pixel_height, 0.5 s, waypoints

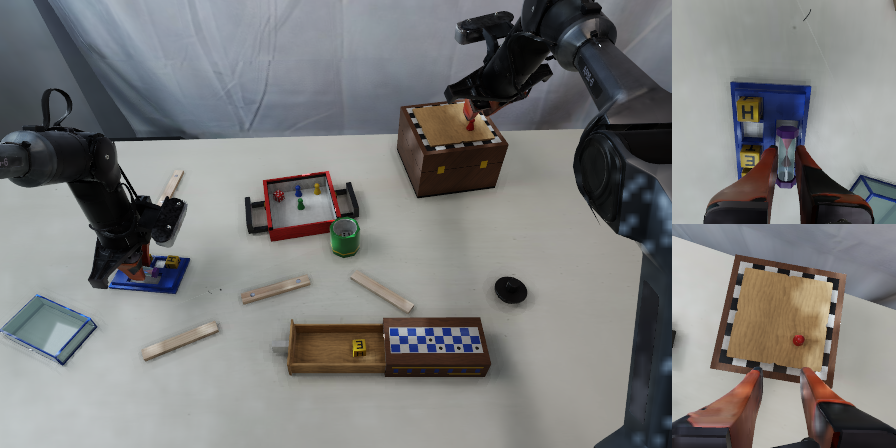R 223 411 631, -12 89 43, 95 -2 30, 27. L -323 553 424, -4 100 0, -9 0 -100, 13. Camera 592, -2 73 68, 100 3 0

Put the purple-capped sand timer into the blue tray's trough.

R482096184505511504499 L137267039501500501487
